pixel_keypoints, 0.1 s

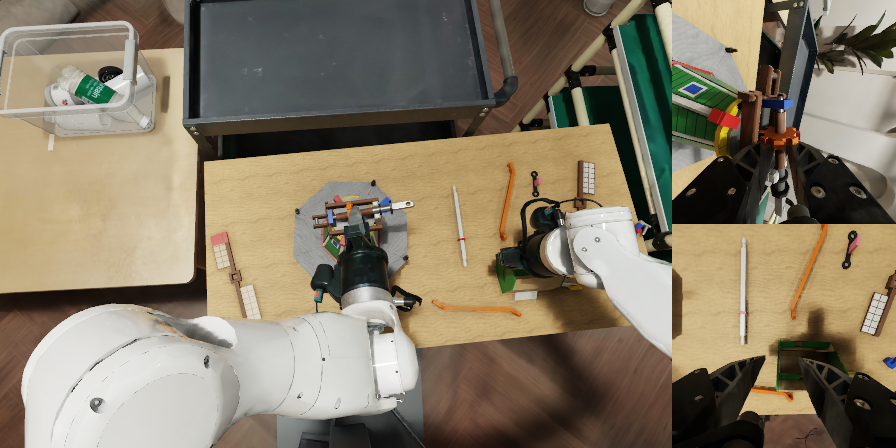R 359 74 769, 0 16 99, 100 -7 1, 39. L 40 -16 657, -4 -80 60, -21 -58 -79, 12. Camera 861, 0 -24 -97

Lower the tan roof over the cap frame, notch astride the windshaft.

R709549518666558515688555515 L530579500523481507524491493
